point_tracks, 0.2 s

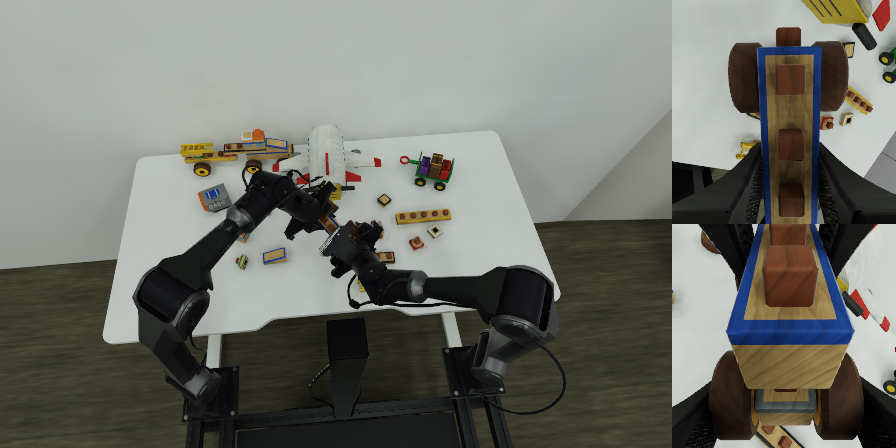R 28 35 948, -23 -36 91, 66 -74 -13, 75. L -27 -12 925, 43 24 87, 66 -74 -12, 31. Camera 1007, -1 -50 -87
0: (362.1, 260.5, 0.839)
1: (334.7, 252.9, 0.954)
2: (361.2, 223.8, 0.942)
10: (298.5, 204.2, 0.820)
11: (331.9, 210.7, 0.922)
12: (317.4, 226.9, 0.928)

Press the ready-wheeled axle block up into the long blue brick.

0: (359.6, 258.4, 0.826)
1: (338.7, 245.4, 0.940)
2: (354.1, 228.6, 0.933)
10: (298.6, 204.3, 0.821)
11: (327.5, 215.7, 0.924)
12: (321.8, 222.0, 0.926)
